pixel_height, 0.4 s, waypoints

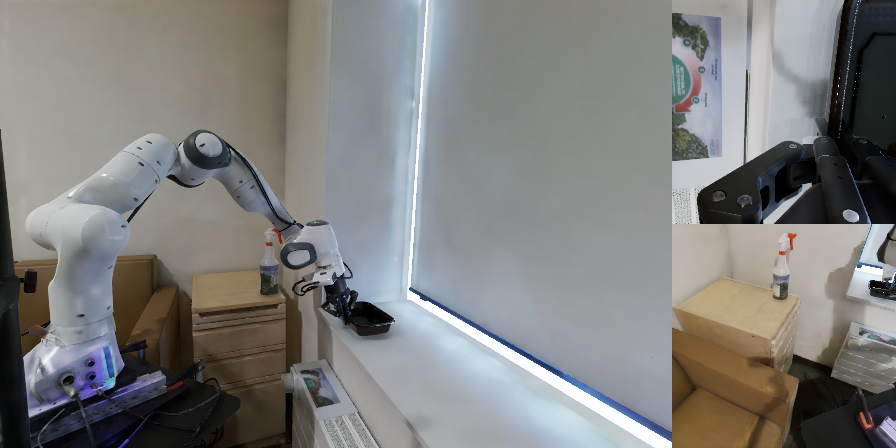R 48 457 1058, 30 95 11, 87 -31 38, 10. Camera 534, 0 13 99, 100 -3 0

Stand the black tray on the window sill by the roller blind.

R347322070502502501491
